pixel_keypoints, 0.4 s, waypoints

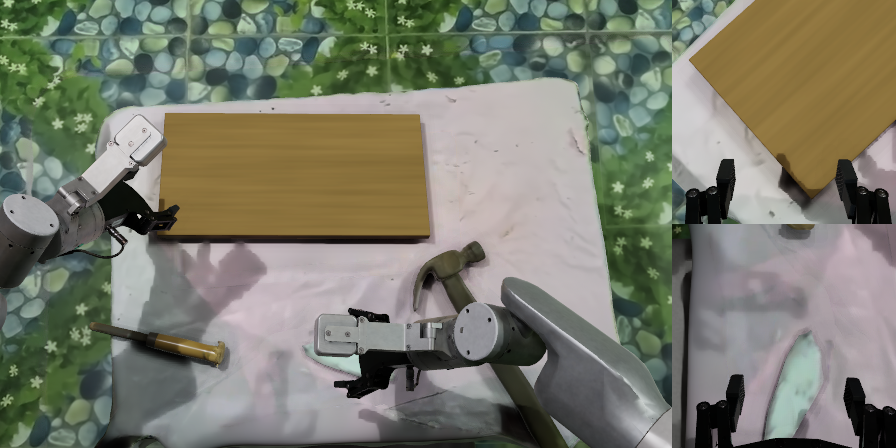R 14 160 1091, -61 18 77, 2 -97 25, 66. L -237 -38 1121, 34 -23 91, 73 68 -10, 66. Camera 1180, 0 -24 -97

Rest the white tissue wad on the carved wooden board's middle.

R576679500510740501511640500 L255472499338478497286413502
